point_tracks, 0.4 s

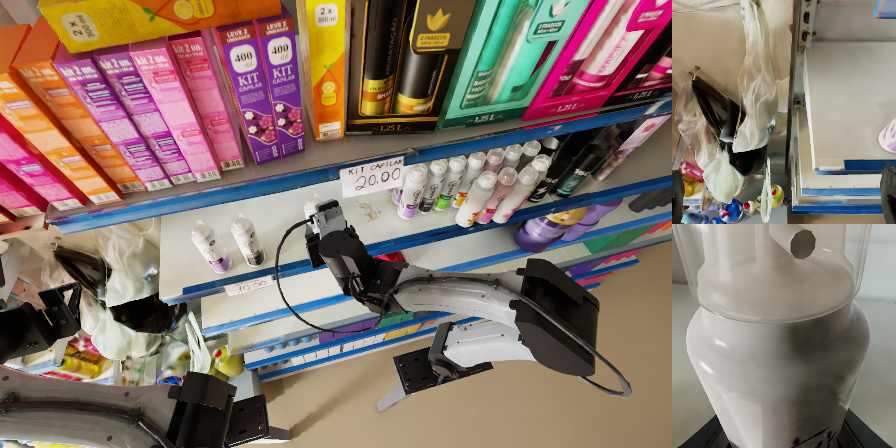R -40 0 731, -41 -57 72, 90 -36 23, 44. L -426 106 472, -21 -36 91, 96 -23 13, 98. Camera 707, 0 -54 -84
0: (340.7, 259.1, 0.645)
1: (304.4, 229.2, 0.723)
2: (331.2, 218.6, 0.738)
10: (-31.5, 360.8, 0.363)
11: (79.8, 287.9, 0.480)
12: (-10.7, 309.5, 0.464)

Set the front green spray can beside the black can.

0: (302.0, 269.4, 0.635)
1: (295.9, 227.9, 0.724)
2: (305.0, 227.0, 0.725)
10: (-31.8, 360.7, 0.363)
11: (79.6, 287.8, 0.480)
12: (-11.0, 309.3, 0.464)
